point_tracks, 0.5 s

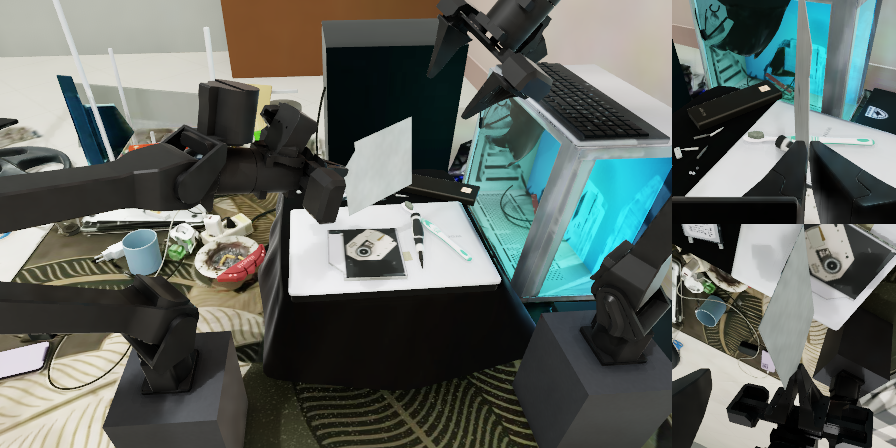R 157 -183 587, -54 63 55, 39 77 -50, 86. L 5 -76 623, 80 -7 59, 54 52 -66, 1. Camera 518, -1 -80 -60
0: (519.9, 9.8, 0.520)
1: (431.6, 66.7, 0.613)
2: (472.6, 115.0, 0.560)
10: (264.5, 171.5, 0.553)
11: (343.4, 174.7, 0.616)
12: (335.5, 168.3, 0.630)

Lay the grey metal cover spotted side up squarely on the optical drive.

0: (519.9, 9.7, 0.520)
1: (431.7, 66.7, 0.613)
2: (472.7, 114.9, 0.560)
10: (254.6, 208.6, 0.544)
11: (340.1, 203.0, 0.596)
12: (334.3, 192.4, 0.606)
